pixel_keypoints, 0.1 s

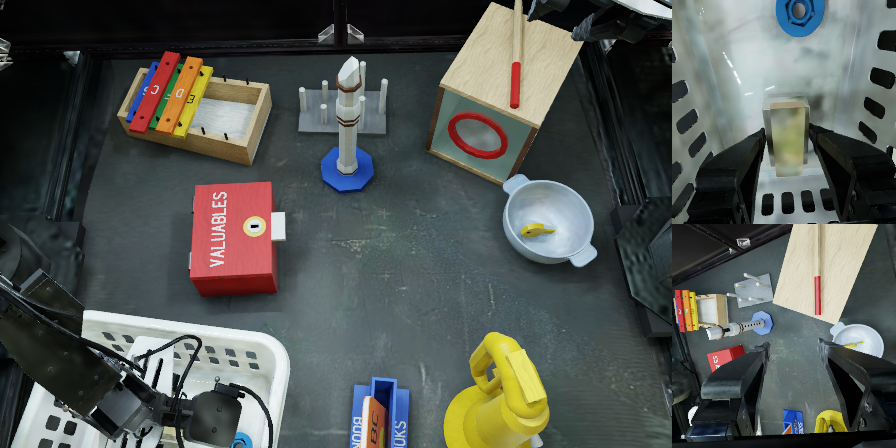R 224 -203 593, -25 1 97, 92 30 23, 45. L -212 237 705, 3 46 89, -13 88 -45, 38. Camera 770, -1 -45 -89

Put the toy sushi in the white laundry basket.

R811132500694181500747218500 L288763511320802524324778498
